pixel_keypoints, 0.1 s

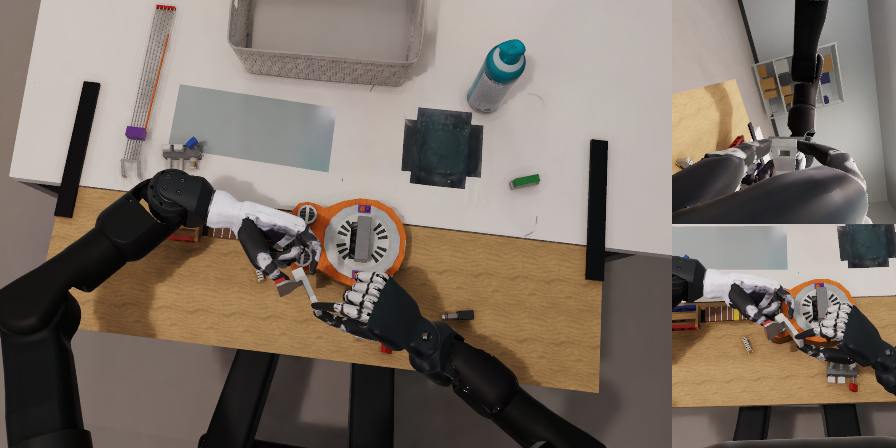R -26 115 797, -99 -7 10, -6 -44 -89, 21, tips -16 96 167, -16 142 177, -33 104 137, -39 104 115, -53 104 115. L -54 67 819, 38 68 -63, 92 -23 30, 31, tips 42 106 148, 42 164 146, 50 116 106, 63 116 91, 86 113 82. Camera 1038, 0 -20 -98

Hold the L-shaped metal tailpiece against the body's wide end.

R569638500481631488481624512t500500500i500500500 L435485500468569495455574506t500505498i499493499l500500500
